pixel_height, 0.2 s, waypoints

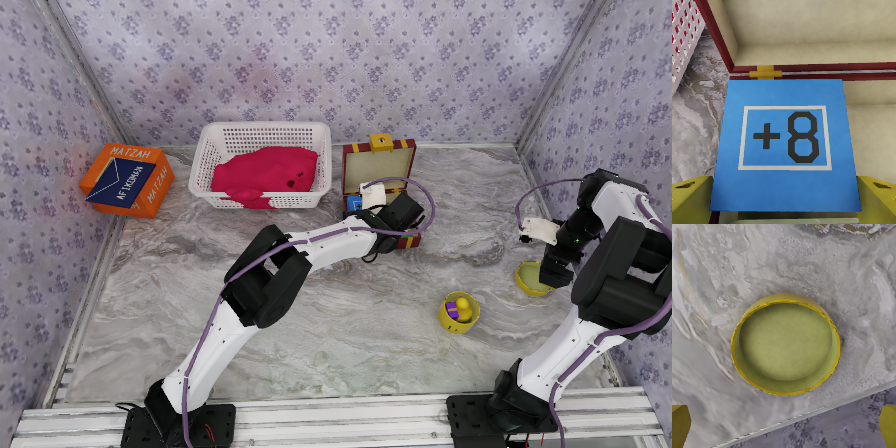R 491 757 433, 0 100 0, 44 -1 90, 92. L 88 782 569, -12 63 77, 99 2 14, 67. Camera 848, 2 82 57, 100 -2 0

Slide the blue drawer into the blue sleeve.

R550262091500500500499 L365218056498501501489
